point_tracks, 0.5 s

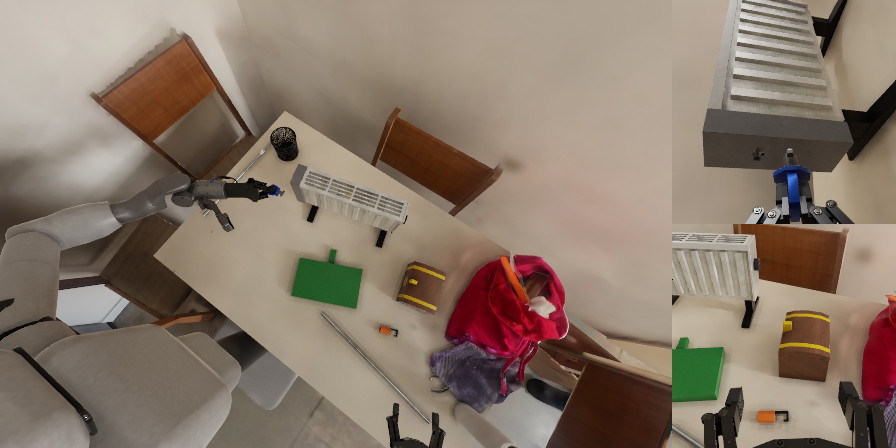R 163 389 520, 20 -82 53, 98 19 -8, 72. L -197 -104 790, 99 -1 13, -11 49 86, 7. Camera 871, 0 -27 -96
0: (413.2, 495.8, 0.457)
1: (393.1, 408.7, 0.524)
2: (438.5, 420.0, 0.516)
10: (232.3, 190.5, 0.774)
11: (273.2, 193.2, 0.801)
12: (272.2, 187.9, 0.778)

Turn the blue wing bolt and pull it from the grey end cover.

10: (230.4, 200.6, 0.772)
11: (270.8, 206.8, 0.814)
12: (271.3, 201.8, 0.802)
